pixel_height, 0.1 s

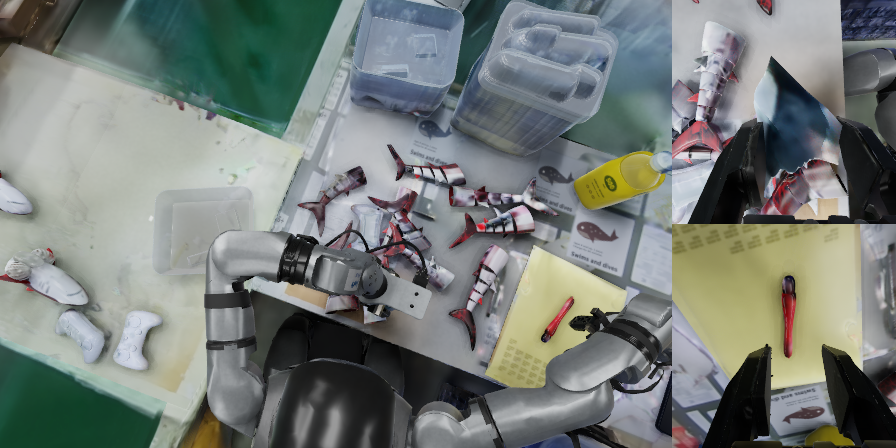R 458 743 -46, -1 100 0, -76 0 64, 34. L 115 740 10, 44 87 -22, -40 -2 -92, 46. Camera 858, 2 98 20, 100 -2 0

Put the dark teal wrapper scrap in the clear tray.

R582330115500500500501 L373265117510492506457
